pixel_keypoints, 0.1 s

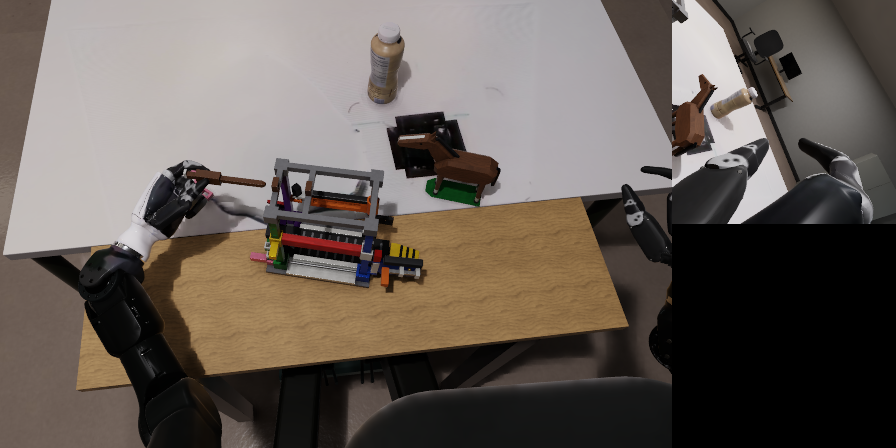R 380 -57 649, -59 -72 37, 36 -64 -67, 24, tips -1 93 171, -1 138 178, -14 100 120, -32 100 120, -50 102 118. L -193 -71 763, 87 -35 -35, -9 -81 58, 12, tips -1 105 162, -4 137 172, 7 102 116, 26 106 115, 44 111 111. Camera 872, 0 -45 -90

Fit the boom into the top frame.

R869537500784453502812413497t500500500i500500500r500500500 L316472501375421496374435505t500500500i500500500
